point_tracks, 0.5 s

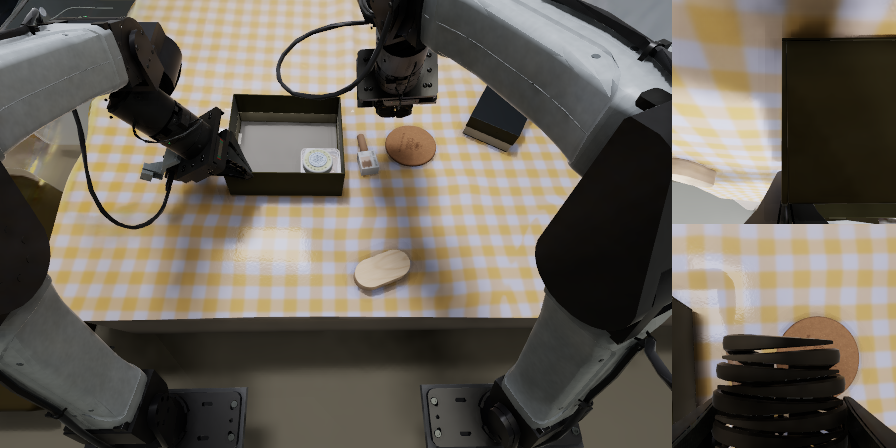R 88 -197 535, 10 -2 99, 99 -2 -11, 60. L -145 -80 547, 53 38 76, -4 -88 47, 2. Camera 551, 0 -41 -91
0: (399.3, 61.1, 0.415)
1: (367.2, 97.6, 0.539)
2: (419.9, 94.5, 0.530)
10: (176.7, 128.2, 0.456)
11: (244.3, 167.4, 0.552)
12: (243.1, 178.7, 0.542)

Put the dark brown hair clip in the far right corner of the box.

0: (345.3, 46.9, 0.414)
1: (330.2, 87.5, 0.538)
2: (378.3, 81.4, 0.527)
10: (176.7, 128.2, 0.456)
11: (244.3, 167.8, 0.551)
12: (243.2, 178.2, 0.542)
